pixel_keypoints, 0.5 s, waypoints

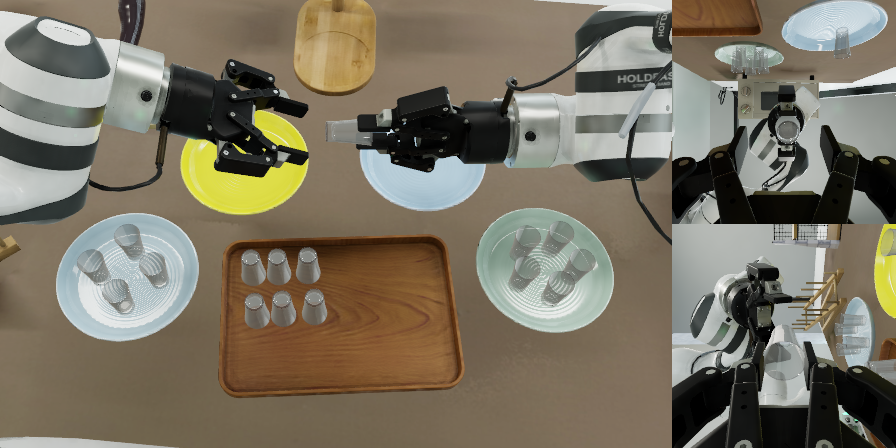R 36 -108 813, -100 1 -4, -3 49 87, 33. L -41 -106 806, 90 20 39, -2 -87 49, 67. Camera 850, 2 -49 -87

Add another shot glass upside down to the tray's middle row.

R630364500531356518530372483 L403365562504318508505411506
